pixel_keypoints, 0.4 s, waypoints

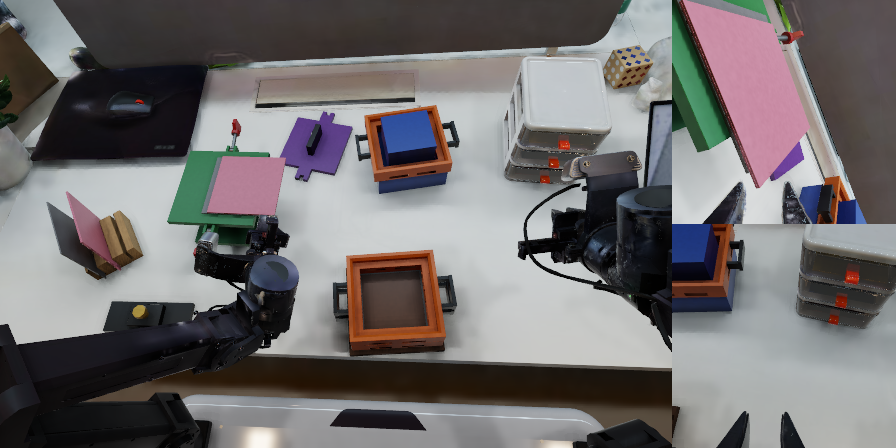R 297 -11 563, 0 -39 92, 99 -12 -5, 17. L -121 3 713, -17 -69 70, 28 -72 -64, 15. Camera 742, -11 -48 -87

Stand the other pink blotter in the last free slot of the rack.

R805542492726477489759470490 L454603511440497486446518499
